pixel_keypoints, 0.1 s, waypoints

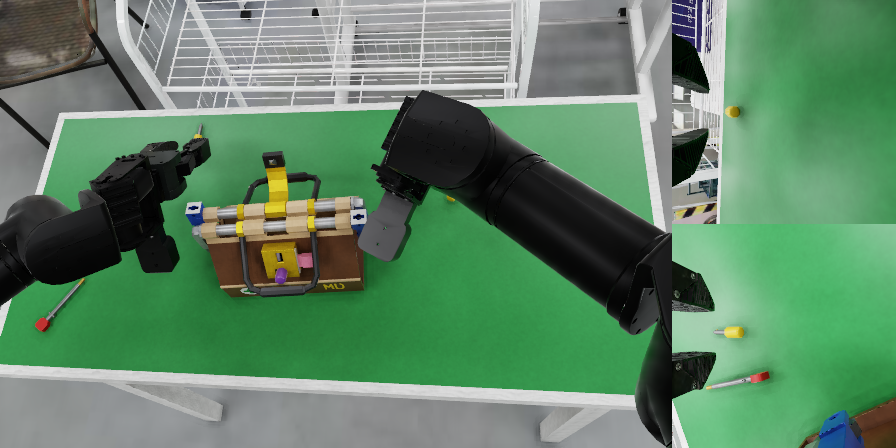R 162 -59 888, 33 10 94, -83 -43 34, 34. L -240 -130 1008, 11 -44 89, -99 5 15, 35. Camera 915, -16 -41 -90

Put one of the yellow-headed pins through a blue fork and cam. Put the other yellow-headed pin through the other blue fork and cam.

R601423523634457520598433521 L329420521339381519371377519
